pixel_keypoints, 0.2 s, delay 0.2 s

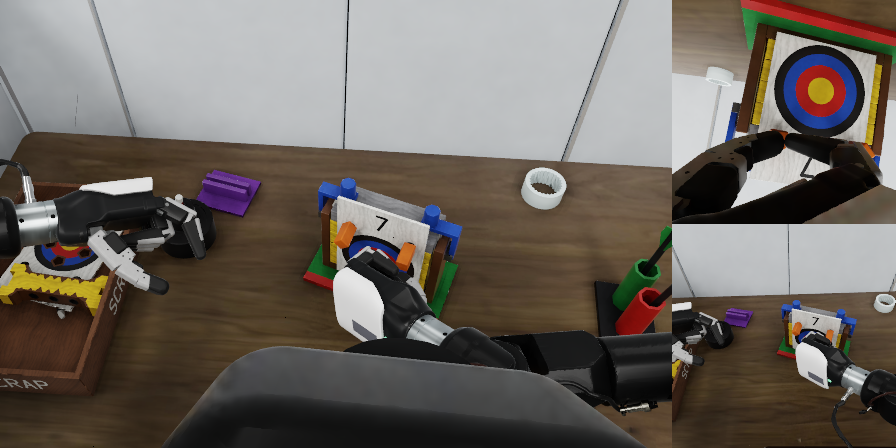R 77 69 803, 32 -38 87, -95 -10 30, 1, tips -5 133 175, -4 152 172, -14 122 115, -33 124 111, -52 128 109. L -180 48 706, 72 69 -4, 62 -62 49, 44, tips 10 110 183, 8 173 178, 17 123 114, 36 124 110, 55 128 108. Camera 815, 0 -61 -79

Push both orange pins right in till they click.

R538636510571569508553565509i500500500m500500500r500500500 L271456500367533502321594498t500501500i500499500m500500500
